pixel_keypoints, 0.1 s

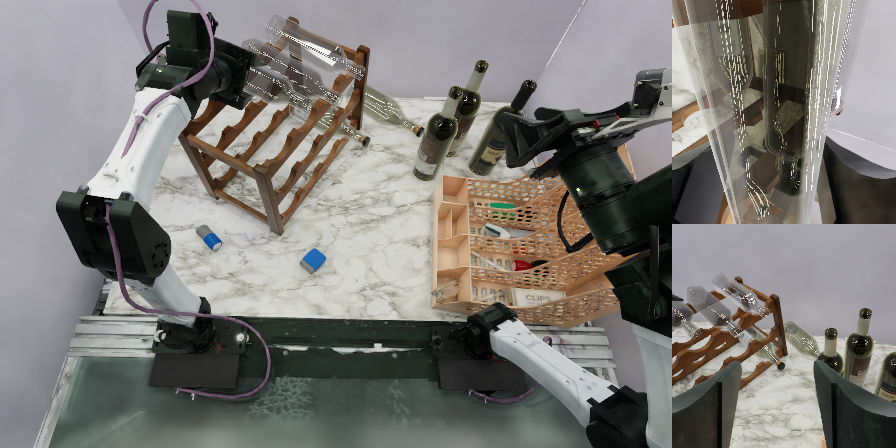R 249 -141 470, -28 -90 33, 95 -20 25, 55. L -176 -309 760, 16 -47 87, 36 -79 -49, 56. Camera 843, 2 -47 -88

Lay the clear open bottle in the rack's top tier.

R735459500668343501712333499 L394293506419271521416296493
